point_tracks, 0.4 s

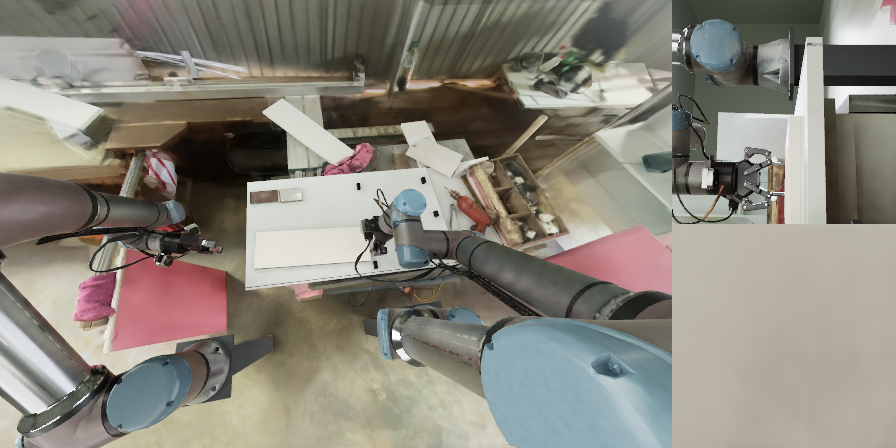R 136 73 809, -18 42 89, -9 -91 41, 61. L -431 84 760, 99 11 2, -7 42 91, 48. Camera 781, 8 -42 -90
0: (383.3, 230.7, 0.702)
1: (373.1, 253.2, 0.792)
2: (369.8, 233.2, 0.826)
10: (183.0, 243.6, 0.757)
11: (220.6, 250.2, 0.791)
12: (212.2, 244.2, 0.730)

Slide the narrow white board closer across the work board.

0: (357.8, 237.9, 0.684)
1: (349.4, 259.7, 0.775)
2: (348.8, 238.9, 0.809)
10: (183.0, 243.5, 0.757)
11: (220.6, 250.1, 0.791)
12: (212.2, 244.1, 0.729)
